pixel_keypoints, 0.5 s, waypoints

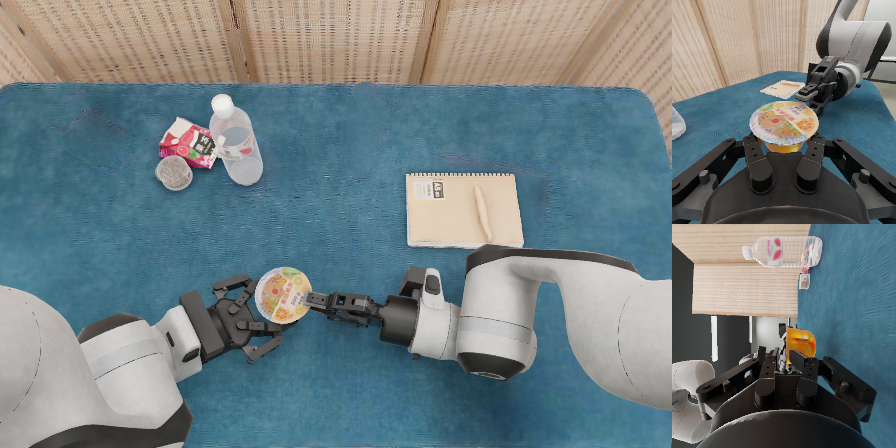R -32 123 768, -98 -21 6, -2 37 93, 21. L -90 126 797, 81 -32 49, 51 80 -32, 61. Camera 858, 0 -37 -93

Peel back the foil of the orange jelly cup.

R555640500481611510481617493 L374660500447627509435595493
